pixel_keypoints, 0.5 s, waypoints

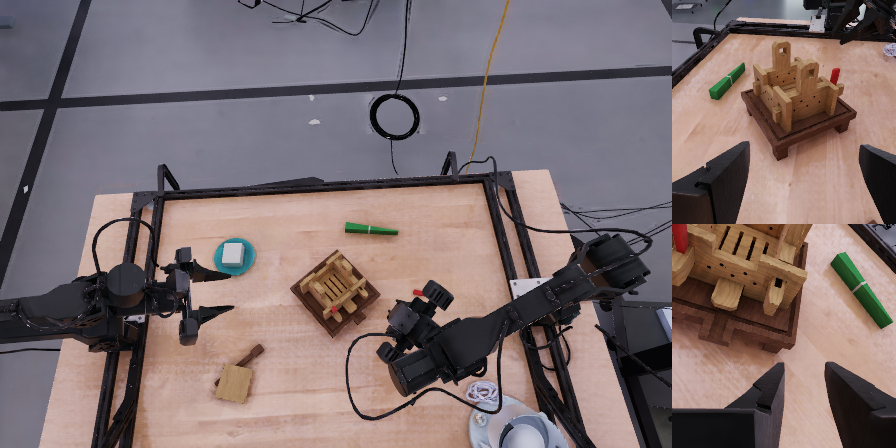R 124 173 891, -39 -28 88, 60 -80 1, 19. L -216 134 854, 91 -2 42, 22 87 -44, 59. Camera 996, -1 -44 -90

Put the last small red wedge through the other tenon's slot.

R588585565585613562589582572 L325610500393629502388576499
